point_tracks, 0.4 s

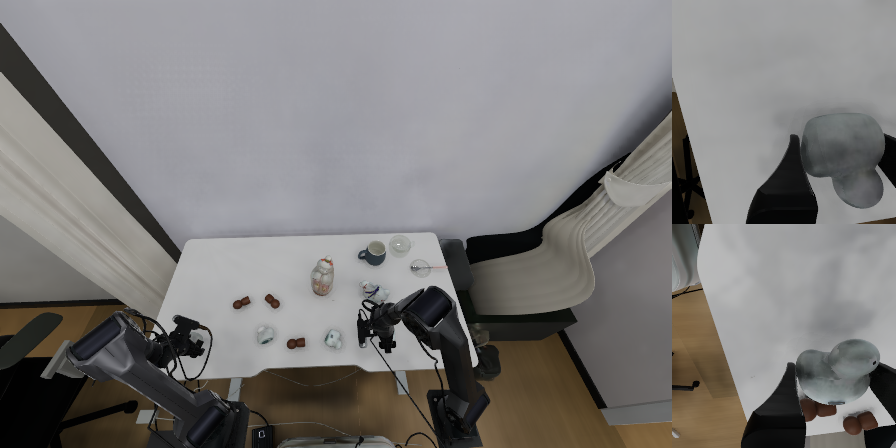R 180 388 961, 25 53 81, -5 -83 55, 62. L -503 408 944, -7 24 97, 95 32 -1, 63. Camera 1057, 1 -63 -78
0: (383.2, 326.0, 0.864)
1: (388.6, 345.9, 0.939)
2: (385.1, 321.5, 0.984)
10: (174.1, 348.2, 0.827)
11: (202.8, 344.9, 0.943)
12: (180.2, 337.3, 0.944)

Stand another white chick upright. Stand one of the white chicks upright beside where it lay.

0: (396.4, 325.3, 0.864)
1: (387.8, 337.8, 0.956)
2: (385.7, 325.6, 0.977)
10: (181.6, 339.2, 0.836)
11: (198.6, 346.3, 0.938)
12: (188.2, 340.7, 0.941)
